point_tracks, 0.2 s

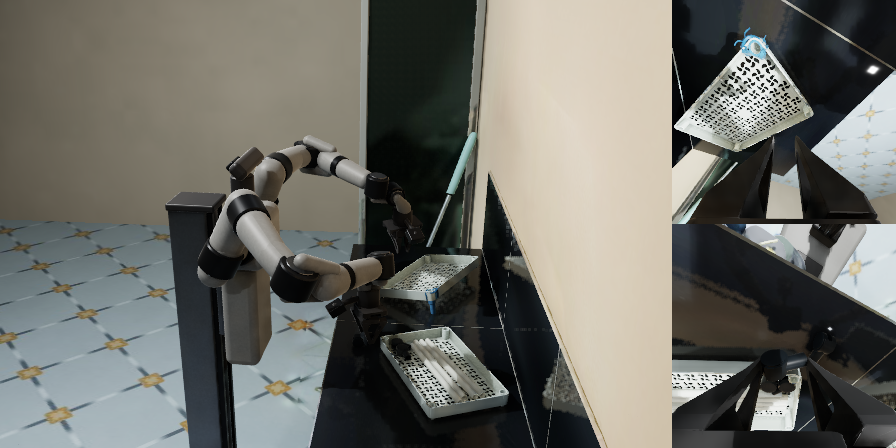R 82 286 1719, -1 94 34, -31 -33 89, 53. L 198 75 1985, 5 89 46, -95 19 -26, 25. Base. Camera 925, 0 -94 -34
0: (368.8, 292.8, 1.679)
1: (372.7, 341.6, 1.687)
2: (363.0, 328.3, 1.752)
10: (402.4, 213.2, 1.930)
11: (395.5, 250.7, 1.979)
12: (409.4, 247.7, 1.991)
base: (0.000, 0.000, 0.000)

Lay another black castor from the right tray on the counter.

0: (368.2, 301.0, 1.683)
1: (371.6, 349.2, 1.693)
2: (362.9, 336.8, 1.753)
10: (402.4, 213.3, 1.930)
11: (395.4, 250.7, 1.979)
12: (409.3, 247.8, 1.991)
